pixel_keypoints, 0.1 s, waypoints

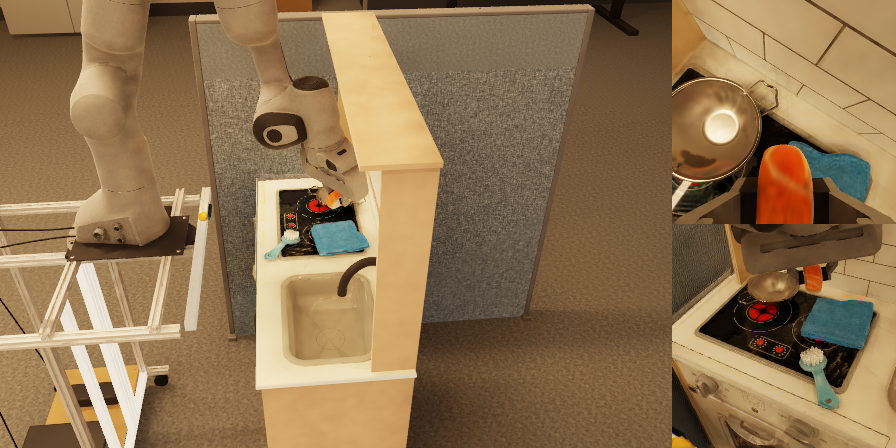R 6 -61 1361, 20 77 60, 60 39 -70, 29. Camera 843, 0 -80 -60

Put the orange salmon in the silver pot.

R488375541494434538505444543
